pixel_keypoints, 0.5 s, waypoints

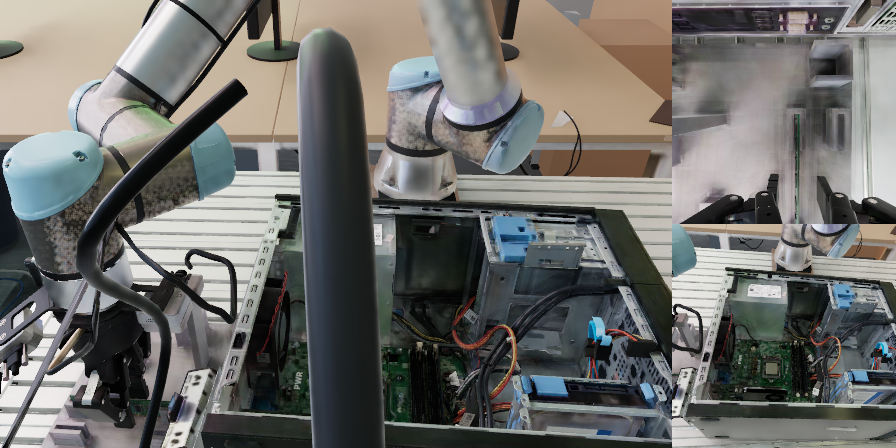R -232 204 646, 0 82 57, -9 57 -82, 36. Camera 567, 0 -82 -57

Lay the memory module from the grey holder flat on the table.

R272652498305735501285800495
